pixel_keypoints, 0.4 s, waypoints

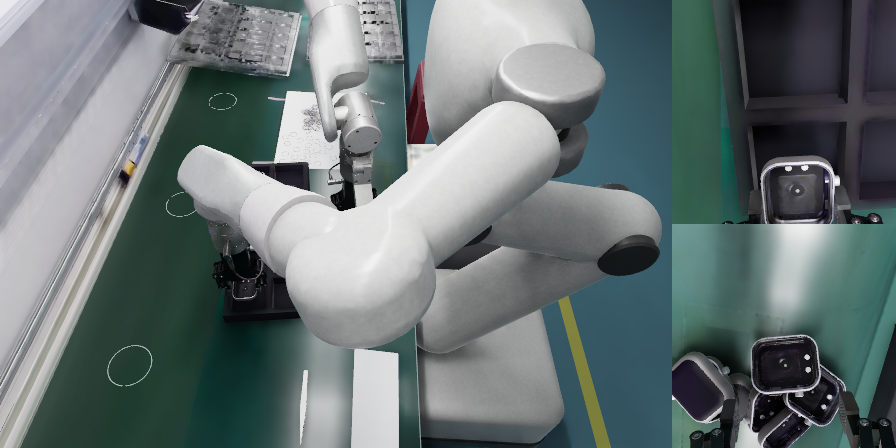R 36 -17 977, 1 57 82, -98 15 -9, 64. L -166 113 886, -1 64 77, 100 -5 5, 43. Camera 818, 0 -64 -77

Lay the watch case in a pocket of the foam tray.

R523437496541484502497496498 L399533500422591500395594500
